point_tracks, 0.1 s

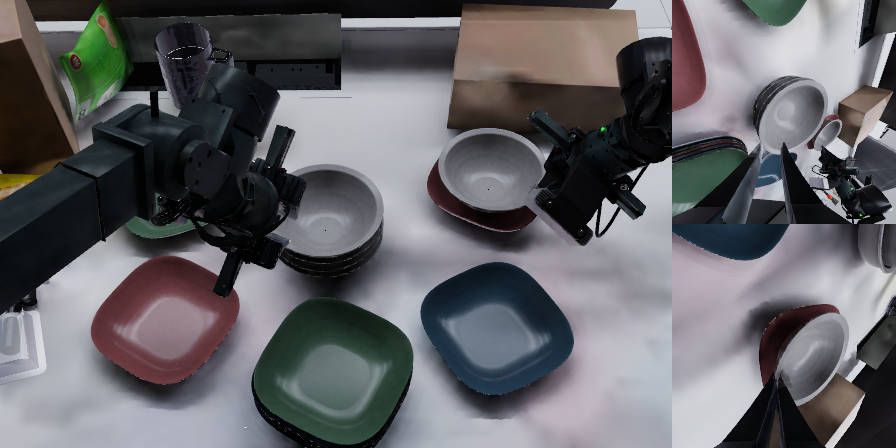R 249 -44 846, -43 31 85, -75 -65 -14, 3. L -50 4 729, 31 21 93, 37 -93 9, 23. Camera 708, -2 -60 -80
0: (618.5, 148.2, 0.744)
1: (548.7, 194.0, 0.847)
2: (535.3, 181.6, 0.844)
10: (236.6, 200.3, 0.617)
11: (295.3, 208.9, 0.730)
12: (280.0, 247.2, 0.727)

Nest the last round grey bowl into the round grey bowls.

0: (629.7, 124.4, 0.715)
1: (554.7, 173.3, 0.819)
2: (542.8, 161.9, 0.816)
10: (231.8, 197.0, 0.609)
11: (293.3, 205.9, 0.722)
12: (277.1, 246.0, 0.718)
